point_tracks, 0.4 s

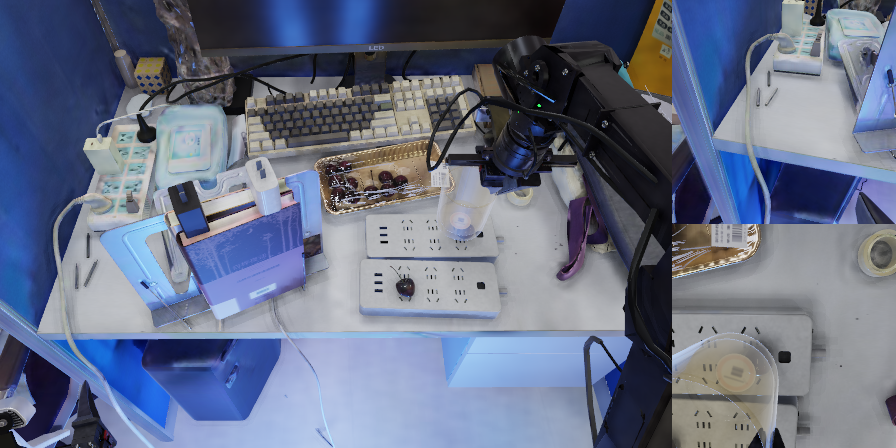R 228 -50 719, -1 41 91, 100 1 0, 5. L -343 209 592, -20 -62 76, 98 -19 10, 88. Camera 718, -1 -57 -82
0: (524.0, 142.8, 0.609)
1: (486.1, 188.9, 0.719)
2: (503.6, 189.2, 0.719)
10: (16.9, 507.2, 0.501)
11: (92.7, 390.5, 0.597)
12: (-1.7, 410.8, 0.586)

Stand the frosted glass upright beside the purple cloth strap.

0: (581.7, 145.3, 0.608)
1: (536.5, 190.7, 0.718)
2: (550.7, 190.8, 0.718)
